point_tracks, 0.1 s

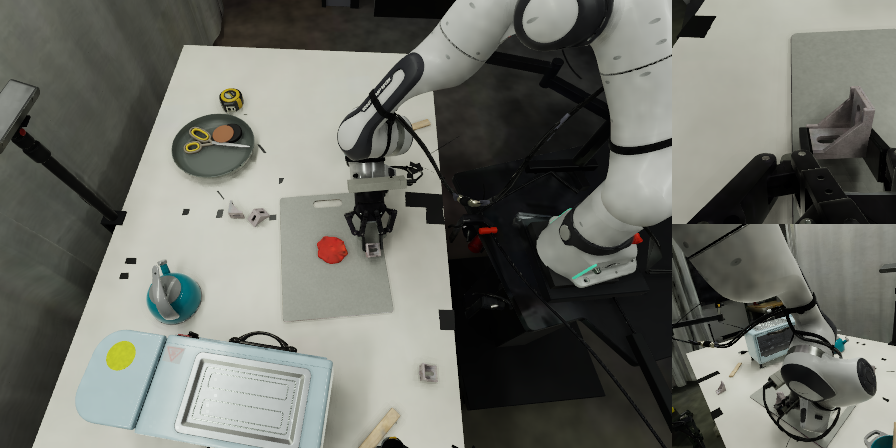R 95 56 993, 7 99 13, -100 8 -4, 41. Camera 930, 0 -48 -88
0: (369.5, 199.5, 0.977)
1: (384.0, 244.5, 0.994)
2: (360.7, 246.5, 0.991)

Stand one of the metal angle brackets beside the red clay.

0: (367.1, 199.1, 0.983)
1: (374.0, 244.6, 0.998)
2: (366.0, 245.2, 0.997)
